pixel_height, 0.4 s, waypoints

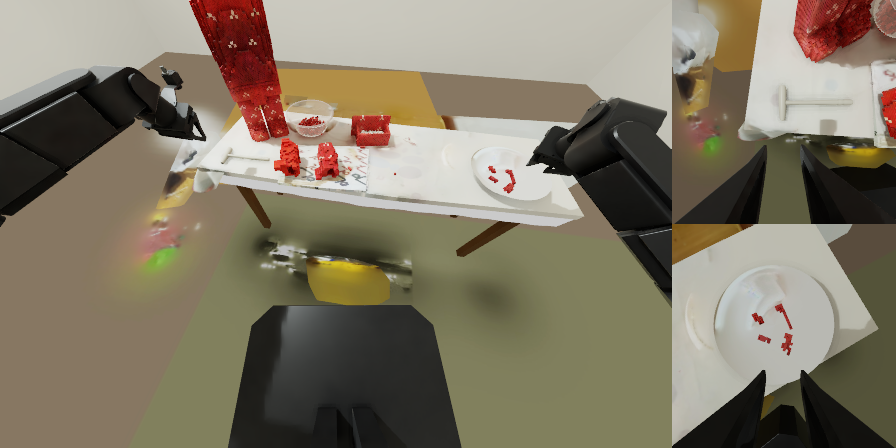R 515 333 365, 27 88 38, 79 2 -61, 36. L -385 330 469, 5 90 42, 99 0 -12, 35. Base. Camera 456, 1 87 50, 100 -1 0

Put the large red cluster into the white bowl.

R542165125500500499501 L196136126500500500501 B500500500
